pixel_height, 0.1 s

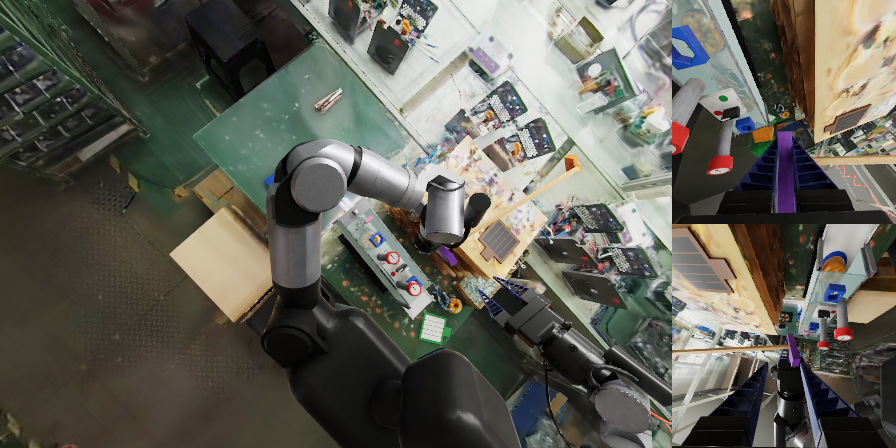R 485 615 -90, -35 70 62, -76 17 -63, 48. L 397 700 13, 41 89 -20, 82 -25 52, 18. Camera 1058, 15 98 10, 99 -16 0

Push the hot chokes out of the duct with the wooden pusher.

R489286444500500500499 L442248357499495502482
